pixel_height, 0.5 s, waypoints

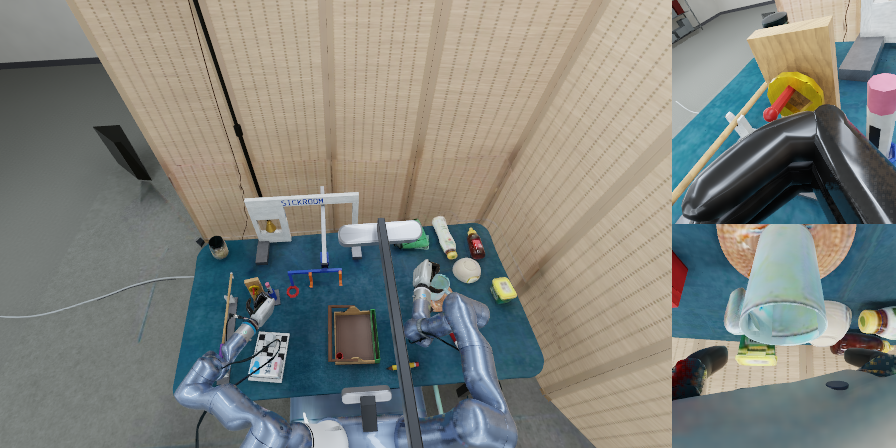R 351 1100 582, 66 74 14, -21 1 98, 88, tips -10 75 135, -22 148 146, -25 79 89, -39 79 74, -58 82 68. L -358 1151 541, -61 41 67, 79 29 54, 25, tips 3 96 120, 24 117 143, 24 77 86, 39 75 74, 56 75 66. Camera 1249, -2 79 62, 100 3 0

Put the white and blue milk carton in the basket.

R436279149500500500506i500500500 L258305118497496495523t501497504i500506502
